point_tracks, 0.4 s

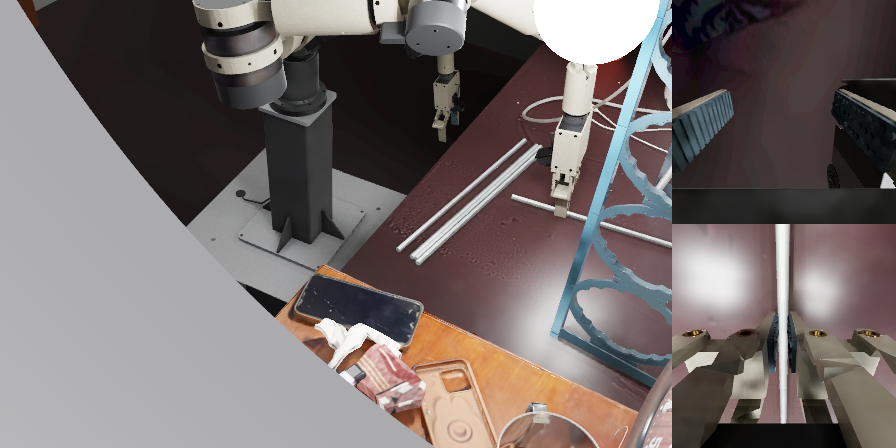R 393 -31 1321, 9 74 66, 44 -63 64, 7. L 321 -259 2160, 14 75 65, -50 62 -60, 76. Base. Camera 916, 0 -72 -70
0: (570.2, 150.4, 1.242)
1: (560.2, 211.0, 1.312)
2: (564.2, 201.4, 1.330)
10: (447.3, 96.6, 2.081)
11: (442.0, 142.0, 2.131)
12: (455.8, 123.6, 2.189)
base: (0.000, 0.000, 0.000)

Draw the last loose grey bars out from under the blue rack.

0: (567.8, 145.5, 1.238)
1: (558.5, 205.3, 1.311)
2: (561.4, 198.3, 1.324)
